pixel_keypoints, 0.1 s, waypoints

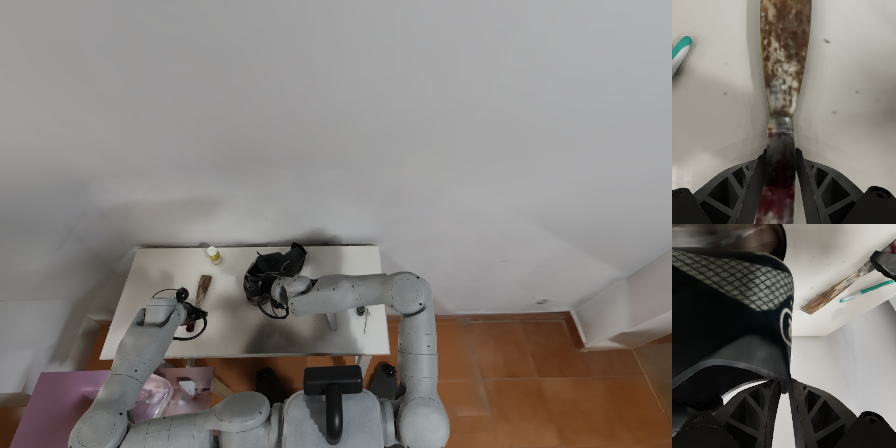R -290 182 1178, -73 -11 67, -66 34 -67, 8. L -498 311 1233, -1 21 98, 100 4 0, 23. Camera 1212, 2 -57 -82

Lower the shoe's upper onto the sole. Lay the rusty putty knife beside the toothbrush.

R436594502417579500414583506 L346633499363630499358630499
